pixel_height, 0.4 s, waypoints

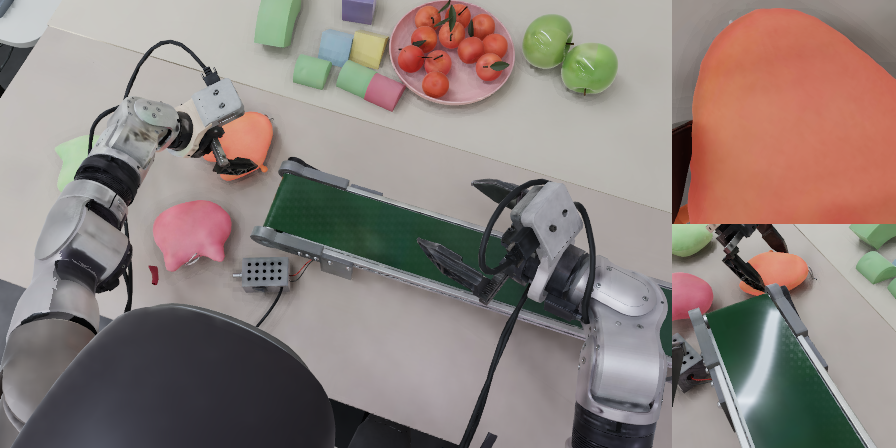R 118 517 199, -74 33 59, 65 9 76, 84. L -139 701 391, 56 77 31, 42 5 -91, 82. Camera 733, 0 94 35, 100 0 0

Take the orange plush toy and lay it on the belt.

R447224211517494488490 L236139061496501503490
